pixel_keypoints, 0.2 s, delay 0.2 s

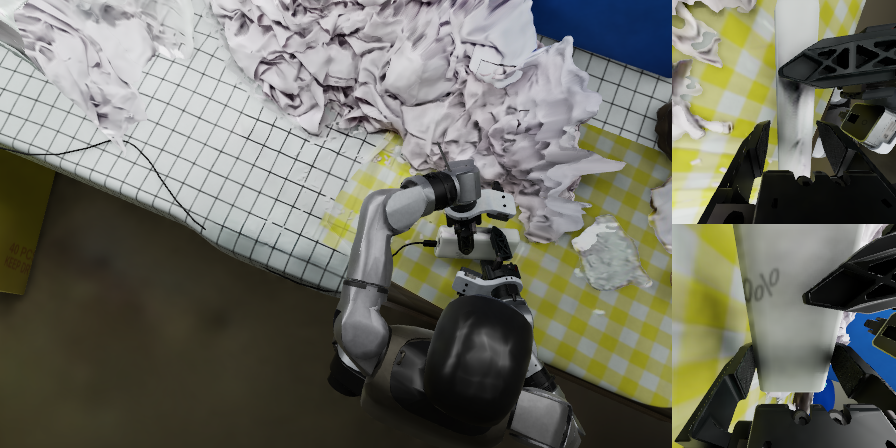R 295 38 1107, -8 -79 61, 4 -62 -79, 72. L 249 29 1093, 21 62 76, -5 78 -62, 52. Camera 1154, 0 -22 -98

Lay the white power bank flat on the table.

R669610500649540485656518515 L627462500631529515630517486
